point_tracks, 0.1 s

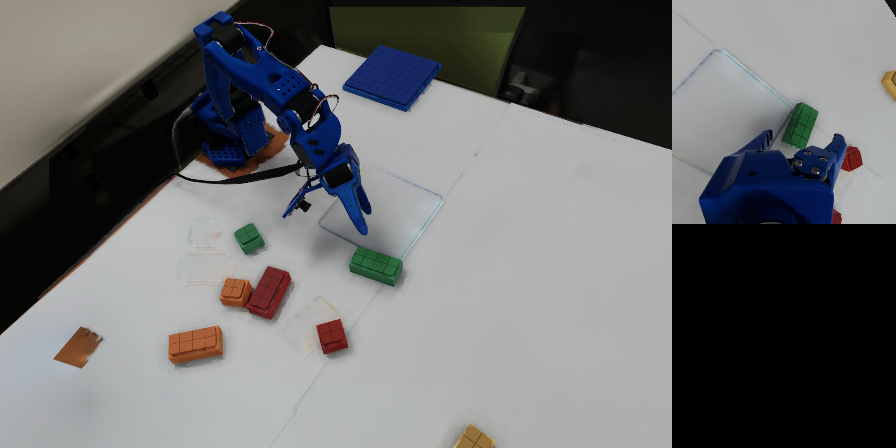R 38 -16 711, 50 77 40, -6 49 -87, 63. Camera 626, -11 -59 -80
0: (318.8, 135.5, 0.662)
1: (365.4, 197.6, 0.747)
2: (364.9, 227.4, 0.675)

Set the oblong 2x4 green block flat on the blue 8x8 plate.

0: (325.3, 147.6, 0.649)
1: (370.6, 208.2, 0.734)
2: (365.0, 241.5, 0.673)
